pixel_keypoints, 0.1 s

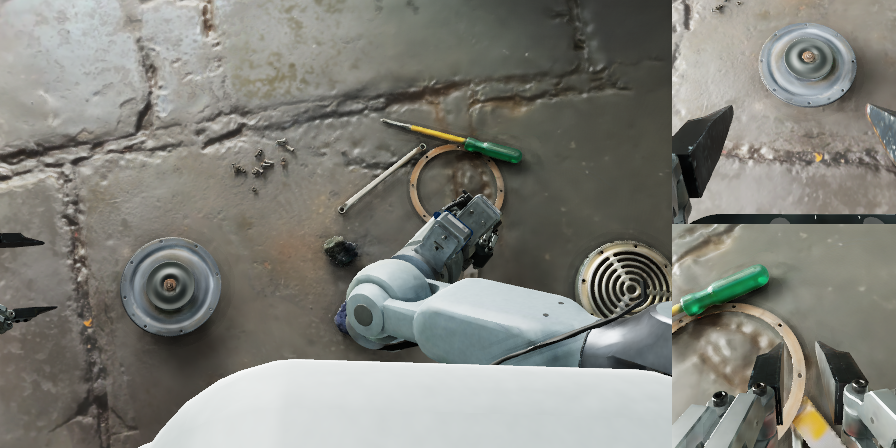R 222 -18 1186, 55 -36 76, 72 66 -21, 22. L -359 64 1034, 67 -1 74, 27 94 -23, 83. Camera 1192, 0 -24 -97

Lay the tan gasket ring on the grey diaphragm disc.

R618530504644470504664496505 L127585500220639499205517500
